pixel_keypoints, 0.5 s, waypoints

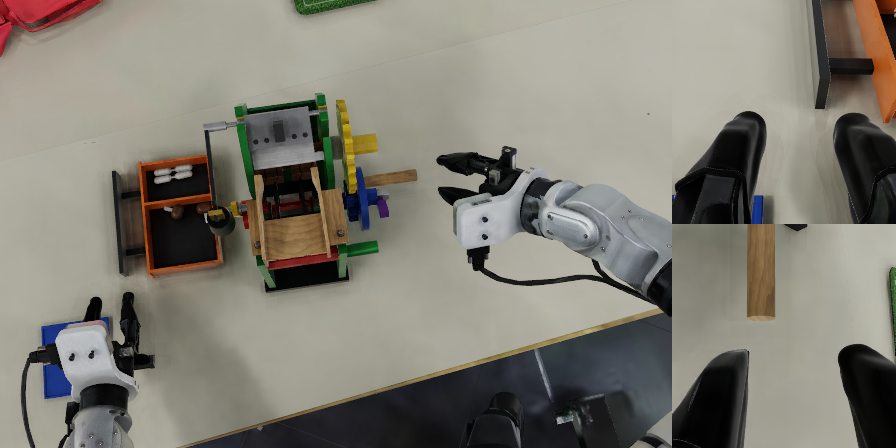R 124 -53 783, -71 -29 64, -11 -86 -50, 33. L -257 93 805, -13 -80 59, 99 -13 4, 24. Camera 835, 0 -25 -97

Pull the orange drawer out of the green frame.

R707473500612463501610394498 L265787490294632491251641491
